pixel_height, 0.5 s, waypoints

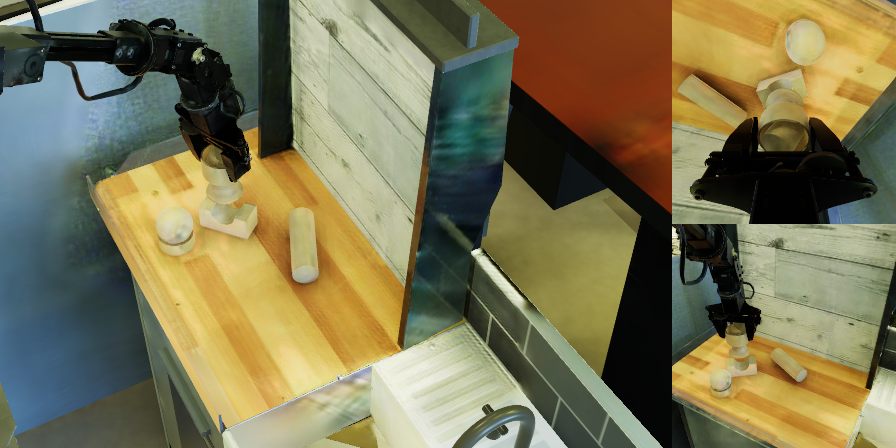R -124 765 851, 14 98 16, -75 0 66, 48. Camera 869, 0 71 70, 100 0 0

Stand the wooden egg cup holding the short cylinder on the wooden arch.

R220163095499500500493
